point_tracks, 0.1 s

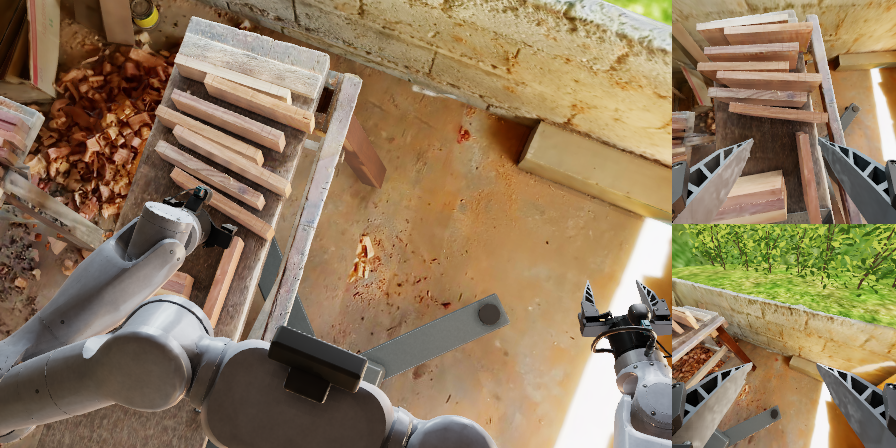R 457 103 1377, 0 -71 71, 100 -2 -2, 78. L -230 -5 1497, 13 -13 98, 91 41 -7, 78. Camera 1646, 0 -18 -98
0: (631.9, 345.2, 1.292)
1: (583.6, 286.8, 1.378)
2: (643.7, 285.8, 1.376)
10: (186.8, 230.9, 1.379)
11: (232.3, 232.6, 1.493)
12: (182.8, 210.3, 1.500)

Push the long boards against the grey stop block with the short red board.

10: (196.3, 238.9, 1.385)
11: (239.3, 243.2, 1.501)
12: (189.3, 222.7, 1.507)
